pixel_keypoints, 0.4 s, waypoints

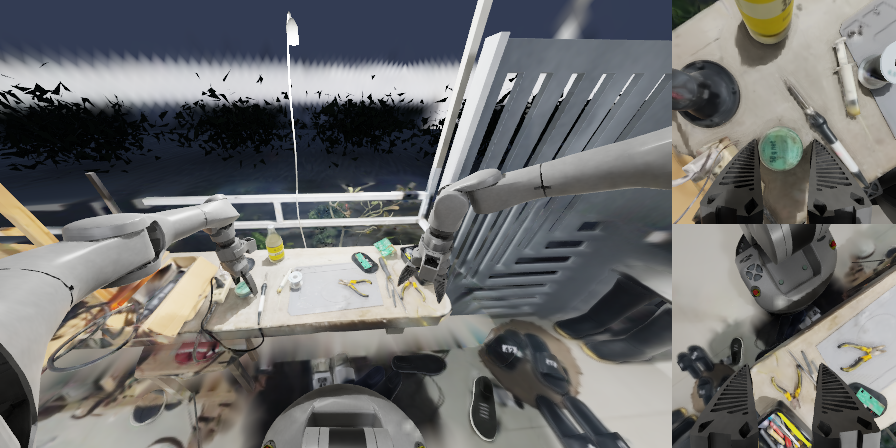R 278 227 634, 0 84 54, -86 -28 43, 117. L -374 266 783, 2 85 53, 88 23 -41, 94. Base. Camera 666, 0 -84 -54

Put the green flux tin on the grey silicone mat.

R591562500606614497561586503 L401563501417601509402588496 B500500500
